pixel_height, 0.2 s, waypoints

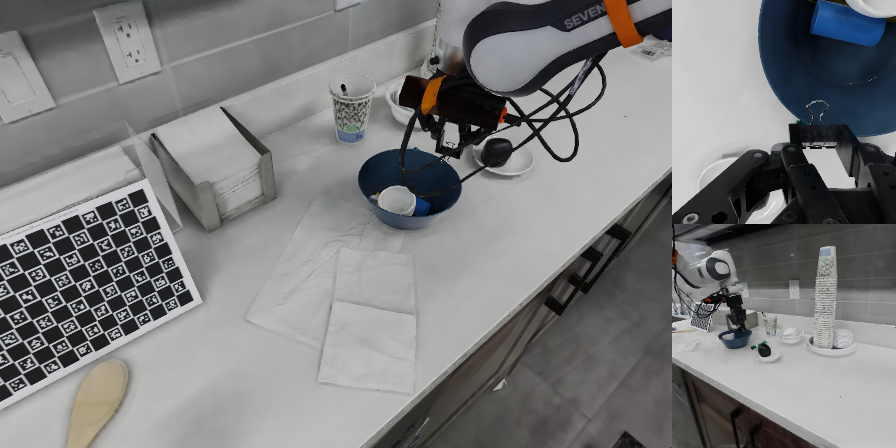R 201 483 618, 9 99 12, -89 3 45, 32. Camera 592, 1 74 67, 100 -1 0

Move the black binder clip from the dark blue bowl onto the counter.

R480151108500499504469
